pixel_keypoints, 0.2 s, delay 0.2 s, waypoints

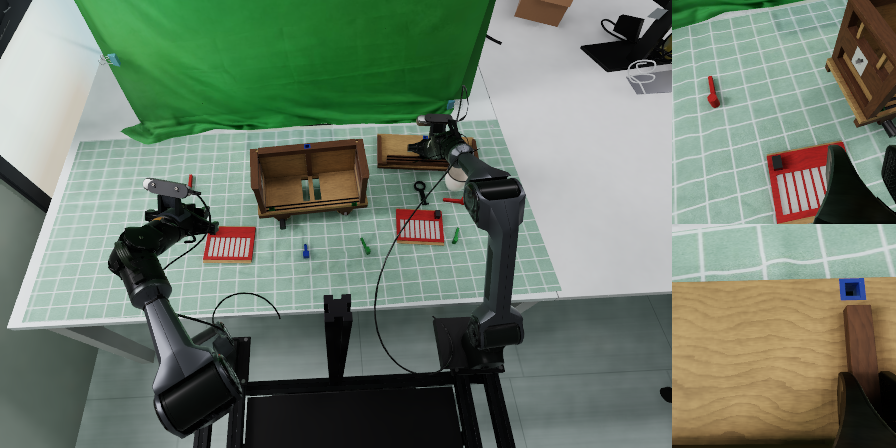R 280 -222 1168, 2 -9 100, 100 4 -2, 14. L -295 -29 825, 14 -32 94, 98 18 -8, 25. Camera 951, 1 -48 -88

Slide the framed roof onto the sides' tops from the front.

R605351418588352423594354425 L332508500375482499353477501
